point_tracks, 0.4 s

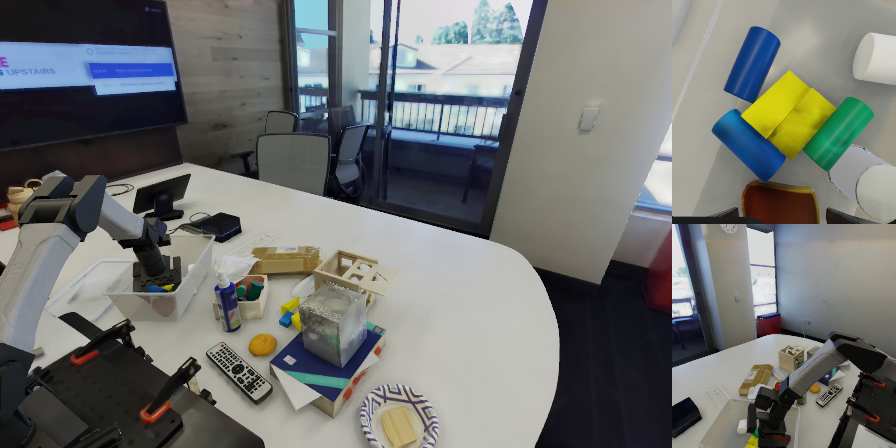R -517 220 969, -14 67 73, 93 -16 33, 74. Camera 654, 0 -90 -44
0: (152.4, 275.1, 0.882)
1: (145.7, 301.3, 0.954)
2: (180.4, 293.9, 0.984)

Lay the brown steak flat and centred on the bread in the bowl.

0: (152.8, 280.8, 0.882)
1: (145.6, 307.6, 0.951)
2: (180.5, 300.4, 0.981)
